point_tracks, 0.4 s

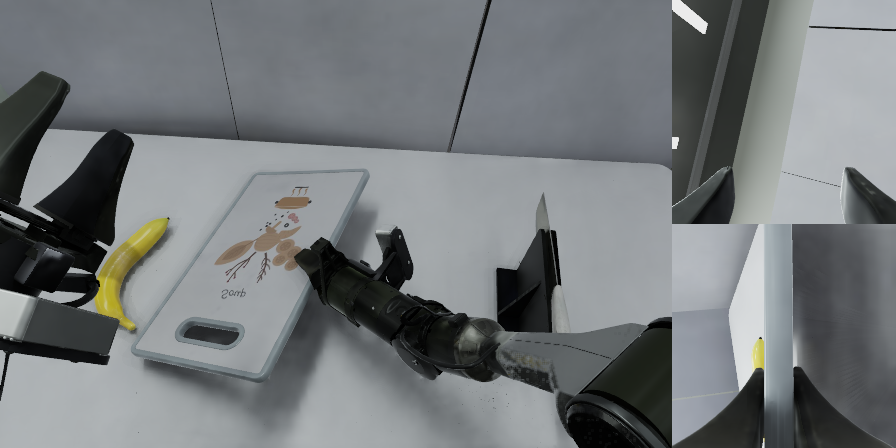R -40 51 712, -63 -32 70, 33 71 62, 10. L -156 -60 327, 47 -86 19, 23 32 92, 56. Camera 710, 0 -58 -82
0: (366.4, 300.3, 0.627)
1: (302.1, 254.6, 0.703)
2: (310.4, 269.6, 0.722)
10: (-34.1, 299.7, 0.304)
11: (119.9, 153.7, 0.362)
12: (37.0, 92.0, 0.292)

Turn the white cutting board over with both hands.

0: (370.5, 303.1, 0.640)
1: (307.1, 259.6, 0.716)
2: (312.8, 268.6, 0.729)
10: (-33.5, 299.9, 0.305)
11: (120.0, 153.7, 0.362)
12: (37.4, 92.5, 0.292)
